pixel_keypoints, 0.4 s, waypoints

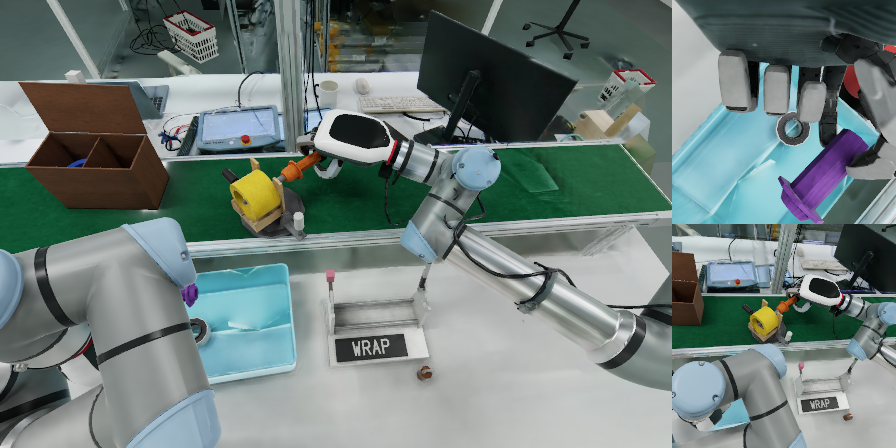R -58 -152 762, -71 36 60, -55 -82 -15, 23, tips 27 93 188, 29 133 192, 32 113 125, 3 132 142, -23 143 118. L -319 131 580, 8 -47 88, 0 88 47, 26, tips -19 98 192, -22 138 197, -19 114 125, -3 124 104, 16 127 84. Camera 818, 6 -56 -83

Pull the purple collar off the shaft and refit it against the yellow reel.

R511367495476412493471401497t500500500i500500500m500500500 L278690500325615489323602511t500499500i500500500
